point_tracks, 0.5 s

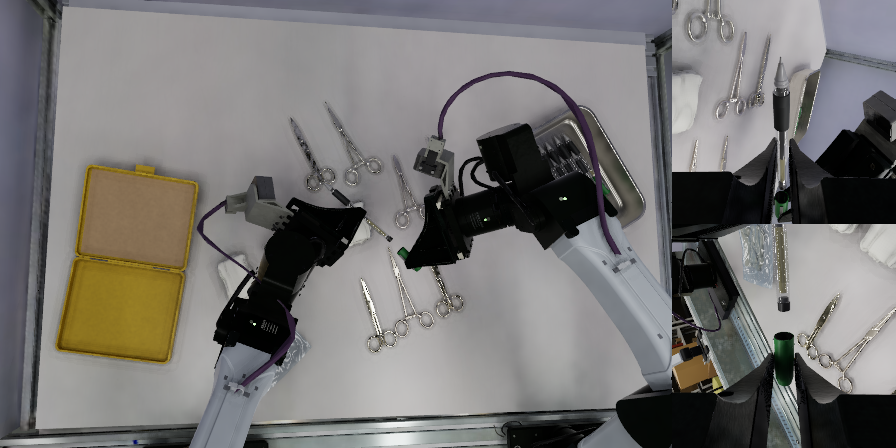R 115 48 722, -85 27 46, 35 -37 86, 15. L 26 -15 720, 44 -69 57, 39 -43 -82, 7. Camera 850, 13 -10 -99
0: (492.9, 235.0, 0.667)
1: (410.5, 260.8, 0.707)
2: (415.3, 251.0, 0.737)
10: (316.2, 274.6, 0.651)
11: (357.1, 209.8, 0.708)
12: (349.5, 217.9, 0.731)

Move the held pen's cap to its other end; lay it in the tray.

0: (492.9, 234.9, 0.667)
1: (411.6, 258.6, 0.713)
2: (414.4, 252.9, 0.731)
10: (319.7, 278.1, 0.650)
11: (360.1, 214.8, 0.711)
12: (354.2, 220.6, 0.727)
